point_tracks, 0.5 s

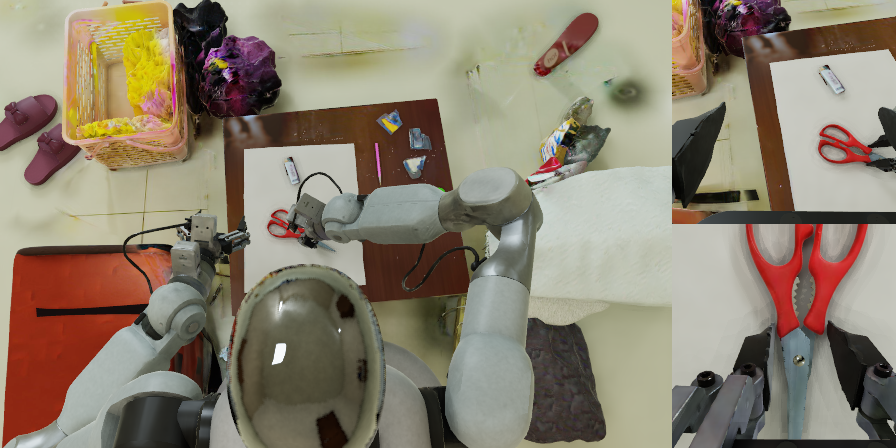R -85 25 1449, -35 13 93, 42 -86 28, 32. L -242 -22 1210, 10 -58 81, 99 11 -4, 92. Camera 1397, -1 -31 -95
0: (317.9, 228.2, 1.338)
1: (298.1, 242.9, 1.441)
2: (307.1, 225.1, 1.456)
10: (206.6, 248.2, 1.113)
11: (248.4, 216.6, 1.207)
12: (196.7, 210.9, 1.212)

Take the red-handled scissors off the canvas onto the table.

0: (328.8, 228.4, 1.294)
1: (311.8, 234.4, 1.405)
2: (316.7, 228.2, 1.410)
